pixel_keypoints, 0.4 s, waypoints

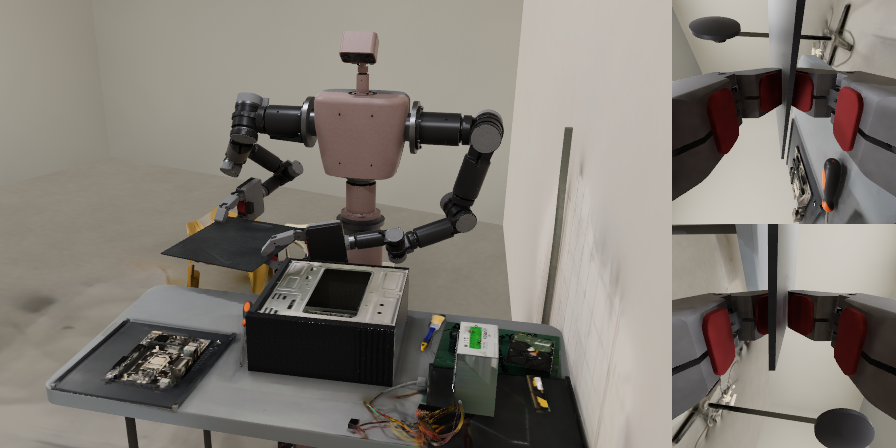R -412 2 2316, -45 44 -78, -7 -89 -46, 8. L -230 97 2059, -99 14 8, 16 93 34, 8. Camera 912, 0 -94 -34

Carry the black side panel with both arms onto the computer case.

R410454471393474464393467467 L484508472445517464445508466
